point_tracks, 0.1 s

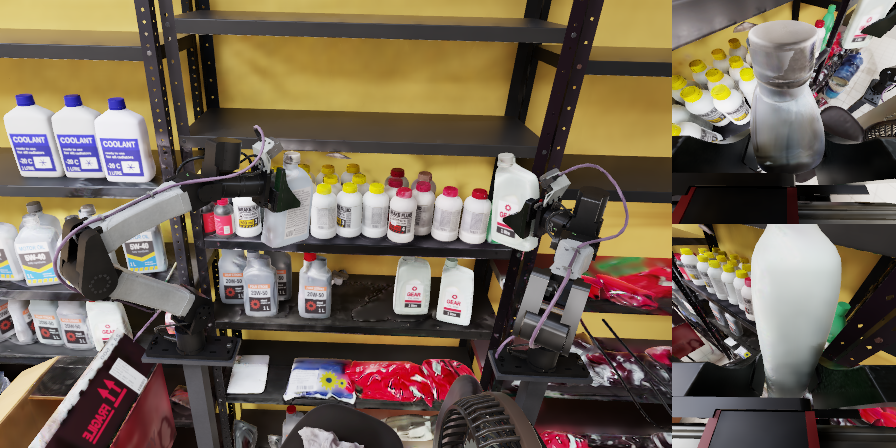R 447 -22 1155, -54 -41 73, 84 -35 42, 54. L -115 -65 1119, 78 -8 62, 60 38 -70, 63. Camera 986, 2 -88 -47
0: (558.7, 236.1, 1.067)
1: (505.5, 220.3, 1.139)
2: (525.5, 210.2, 1.170)
10: (243.6, 199.4, 1.044)
11: (297.9, 203.0, 1.089)
12: (279.6, 191.4, 1.148)

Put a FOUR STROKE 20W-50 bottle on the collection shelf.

0: (569.3, 231.3, 1.049)
1: (525.6, 211.5, 1.143)
2: (538.8, 209.4, 1.156)
10: (262.5, 187.2, 1.050)
11: (314.6, 190.4, 1.087)
12: (307.6, 183.8, 1.122)
